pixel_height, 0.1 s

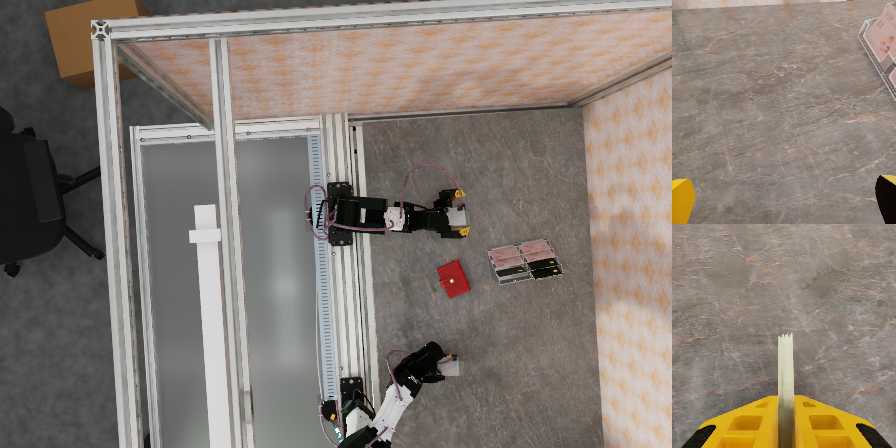R 380 1920 -432, 75 66 -9, 4 -18 -98, 7. L 424 1920 29, 88 46 15, 14 6 -99, 93. Camera 2000, 2 100 0, 100 -2 0

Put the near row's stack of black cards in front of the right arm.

R447365061497503498493 L465214089499500503499
